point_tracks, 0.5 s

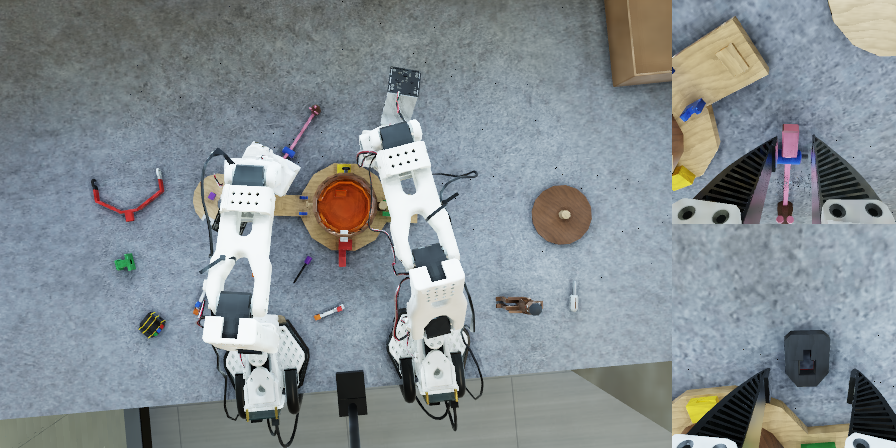R 75 -93 672, 3 1 100, 99 13 -3, 39. L -92 -84 668, 4 -19 98, -86 -51 -6, 17. Camera 696, -1 -1 -100
0: (399.4, 142.1, 0.552)
1: (369.1, 154.7, 0.673)
2: (411.4, 159.8, 0.671)
10: (251.1, 170.5, 0.550)
11: (257.8, 156.6, 0.667)
12: (280.9, 170.3, 0.669)

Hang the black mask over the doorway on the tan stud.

0: (399.4, 142.1, 0.552)
1: (368.8, 154.6, 0.673)
2: (411.8, 159.9, 0.671)
10: (251.2, 148.9, 0.552)
11: (262.8, 158.3, 0.672)
12: (275.0, 165.7, 0.672)
